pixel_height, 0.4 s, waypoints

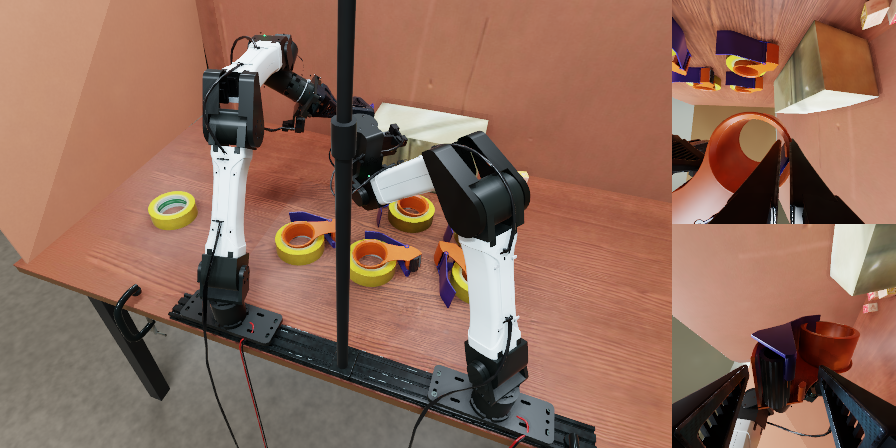R 33 436 841, -3 -12 99, -15 98 11, 69. L 7 484 947, 84 54 5, -2 -6 100, 8. Camera 733, 0 67 74, 100 0 0

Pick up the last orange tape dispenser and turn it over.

R351115298501501500431 L339112251501500500492
